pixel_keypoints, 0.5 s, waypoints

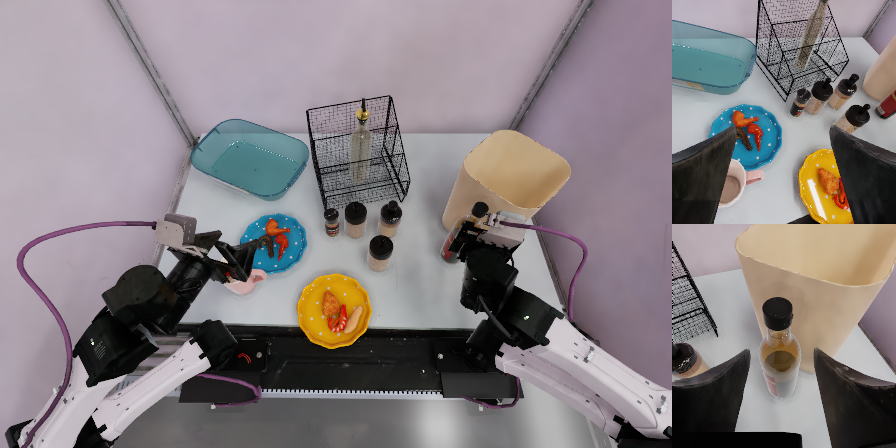R 310 11 694, 33 -77 55, 94 27 -19, 59. L -197 28 618, 37 -75 55, 91 19 -36, 86. Camera 849, -3 -51 -86

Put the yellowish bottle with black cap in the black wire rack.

R637544550623473546661486546 L361601500
